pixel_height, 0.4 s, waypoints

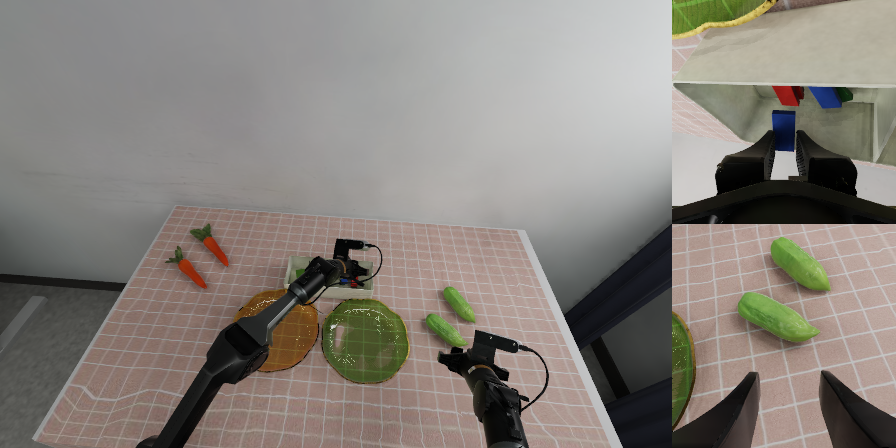R 329 760 293, 17 75 64, 97 0 -26, 39. L 76 826 587, 42 72 56, -90 25 35, 18. Camera 903, 2 73 68, 100 -3 0

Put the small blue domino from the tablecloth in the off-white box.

R464354142500500500501 L355270067500504501488
